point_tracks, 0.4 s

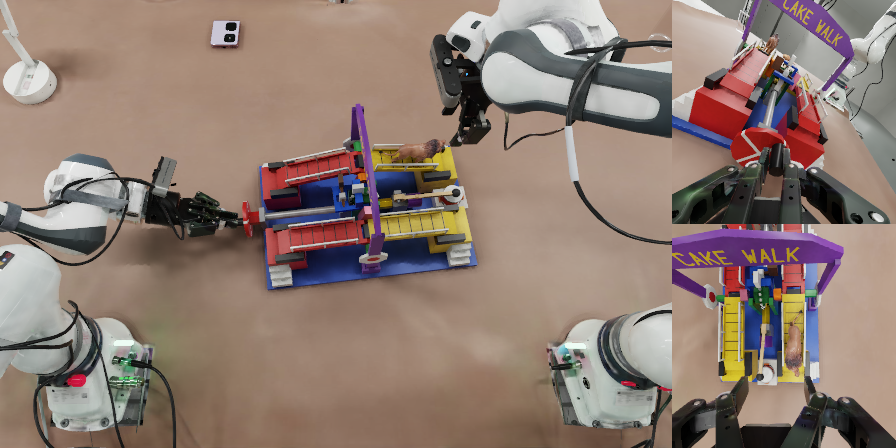R 222 -185 882, -17 41 90, -14 -91 39, 66. L -228 -6 1009, 94 19 29, 12 61 -78, 17. Camera 1027, -1 -35 -94
0: (480.7, 84.0, 0.775)
1: (457.6, 145.8, 0.866)
2: (447.0, 108.5, 0.899)
10: (174.2, 210.5, 0.975)
11: (230.9, 226.6, 0.995)
12: (231.9, 216.3, 1.024)

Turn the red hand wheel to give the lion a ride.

0: (480.7, 84.0, 0.775)
1: (457.6, 145.7, 0.866)
2: (447.0, 108.5, 0.899)
10: (175.4, 221.2, 0.972)
11: (232.1, 235.9, 0.998)
12: (232.9, 230.2, 1.013)
